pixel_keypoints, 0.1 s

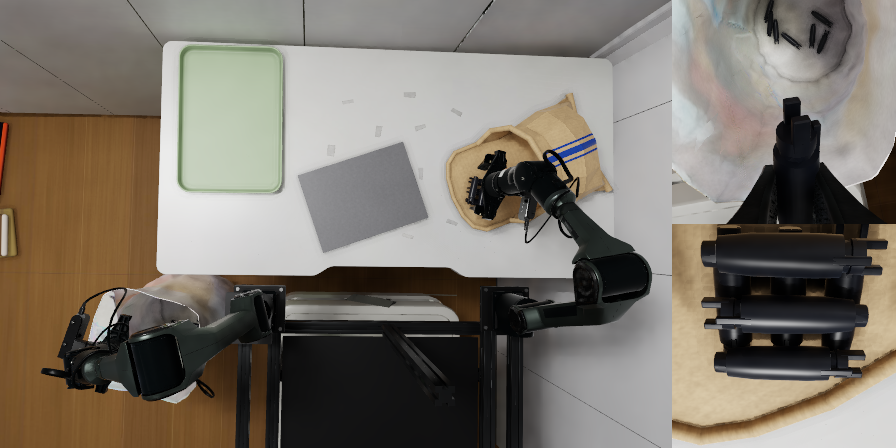R 360 -89 1083, -16 2 99, -21 98 -5, 99. L -491 287 998, -16 14 98, 25 -95 17, 14. Camera 1116, 6 -4 -100

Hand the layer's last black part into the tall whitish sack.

R667440507646412506636485506 L271697500294664503285706497
